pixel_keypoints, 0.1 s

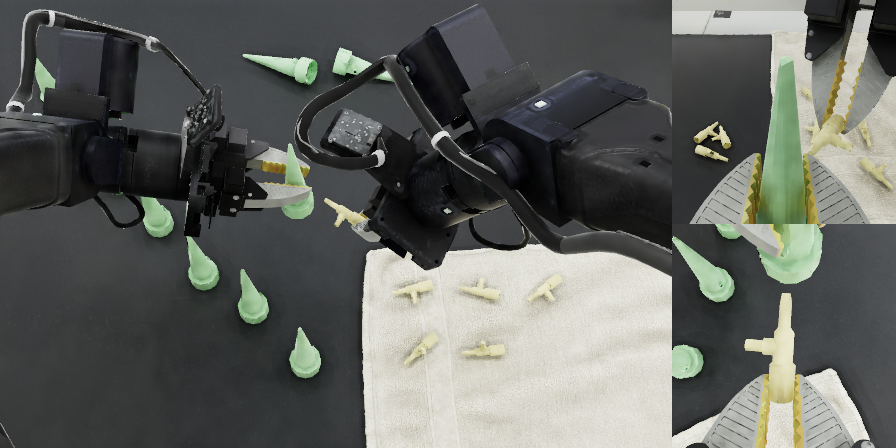R 28 -2 646, -49 25 84, 41 -78 47, 8. L -37 -39 649, 97 11 22, 2 87 -50, 17. Camera 716, -2 -48 -88

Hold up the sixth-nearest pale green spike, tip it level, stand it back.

R590429487523512503536490496 L322410500459449506459421494
